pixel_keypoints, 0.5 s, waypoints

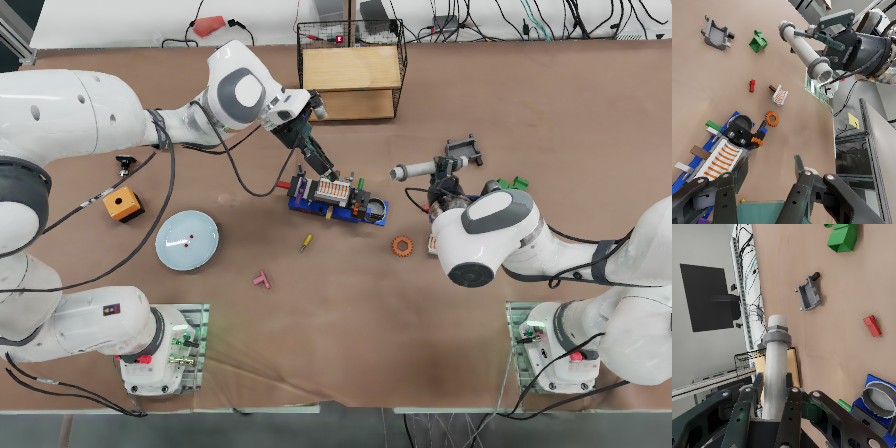R 236 -134 873, 5 -61 79, -10 78 61, 28. L -13 -124 889, 60 60 52, 18 54 -82, 56. Camera 1055, -2 -33 -94

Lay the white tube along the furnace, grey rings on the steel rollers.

R564472564560408531560417516 L462369500498433504492415497
